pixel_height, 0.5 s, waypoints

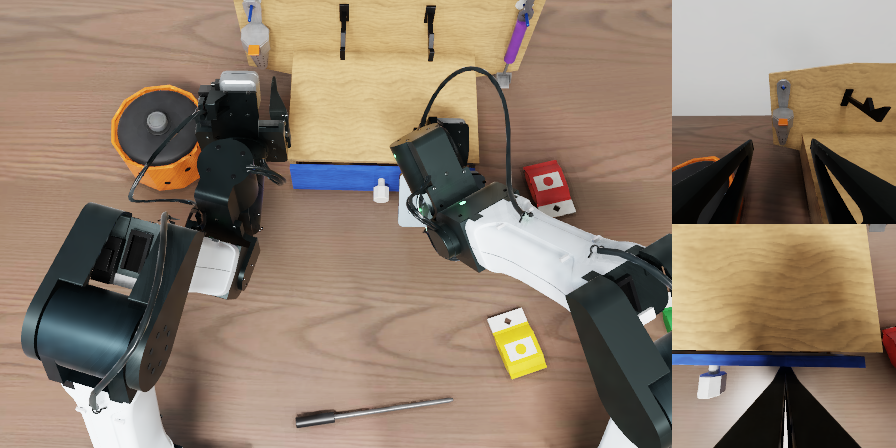R 113 868 374, 0 83 55, 100 1 -2, 0. L -121 761 466, 2 10 99, 100 -1 -2, 61. Camera 915, -2 94 35, 100 2 0

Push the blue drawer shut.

R434192054503501499501 L248088152499501501501
